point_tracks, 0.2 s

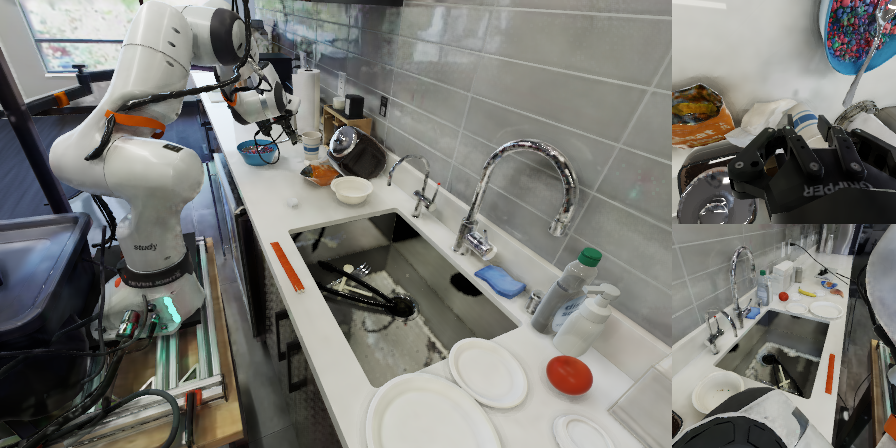R -180 -347 1353, 19 47 86, -47 -73 50, 41. Camera 787, 5 -82 -57
0: (282.6, 117.5, 1.250)
1: (295.2, 143.9, 1.338)
2: (289.3, 135.0, 1.368)

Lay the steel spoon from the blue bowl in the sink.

0: (279.0, 118.7, 1.294)
1: (291.6, 144.7, 1.379)
2: (287.3, 136.0, 1.411)
